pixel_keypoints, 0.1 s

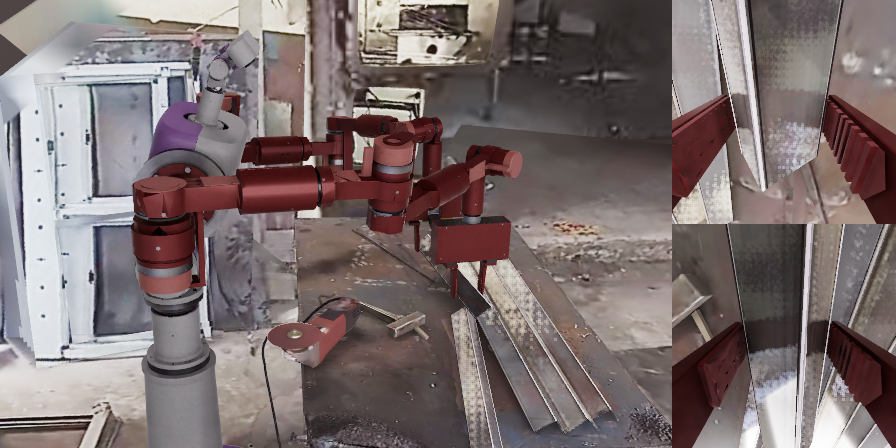R 285 143 1738, 0 94 34, 98 -6 18, 53. L 231 52 1992, 1 94 34, -98 7 -18, 53. Base. Head 0 54. Camera 816, 0 -94 -34

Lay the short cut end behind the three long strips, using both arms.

R634521499619600500644597498 L596463499583533500605530498 B500500500 E500499
